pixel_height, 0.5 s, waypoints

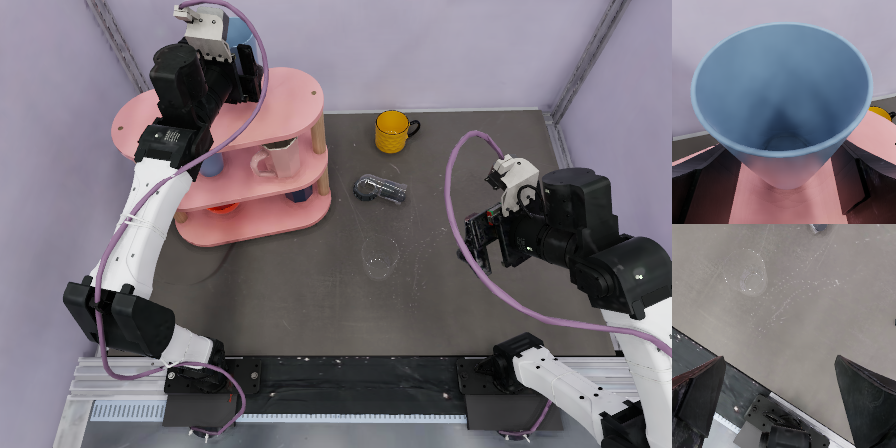R 220 641 330, -44 65 62, 85 7 53, 89. L -194 530 630, 23 10 97, 97 0 -23, 68. Camera 960, -3 87 49, 100 4 0

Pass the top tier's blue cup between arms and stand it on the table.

R483238320500500500500 L272090472501528500459
